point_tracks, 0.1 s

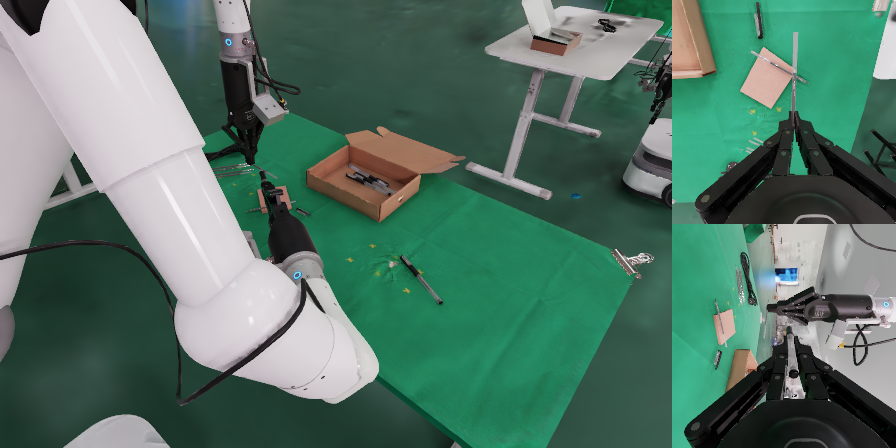R -137 -71 862, -34 -59 73, 0 -78 -63, 8. L -204 -152 1028, -2 78 63, -67 45 -59, 2. Camera 663, 0 -77 -63
0: (282.0, 224.2, 0.774)
1: (267.7, 194.1, 0.870)
2: (266.3, 182.3, 0.853)
10: (244.2, 112.2, 0.953)
11: (246.3, 161.6, 1.022)
12: (253.5, 158.2, 1.035)

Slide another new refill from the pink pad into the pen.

0: (281.6, 224.6, 0.775)
1: (267.1, 192.8, 0.869)
2: (266.2, 184.5, 0.856)
10: (244.0, 96.6, 0.932)
11: (246.1, 147.2, 1.004)
12: (254.4, 145.4, 1.011)
